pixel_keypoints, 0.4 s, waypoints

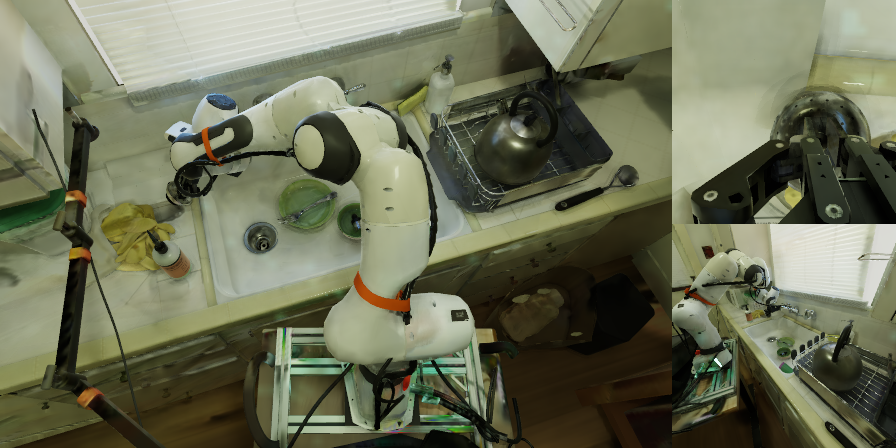R -431 -88 1205, -50 55 67, 36 83 -42, 14. Camera 1075, 0 -45 -89

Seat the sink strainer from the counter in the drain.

R362400482349439481351448486
